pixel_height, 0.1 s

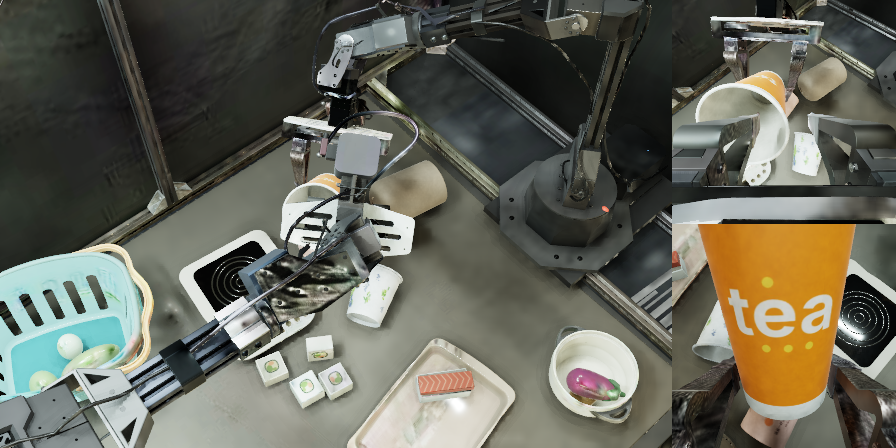R -16 946 655, -14 75 -65, -98 -1 21, 60. L 11 853 569, 3 68 73, 99 6 -9, 43. Camera 1099, 0 84 54, 100 0 0

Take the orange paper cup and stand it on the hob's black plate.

R327200153500500500489 L346214226499500502499
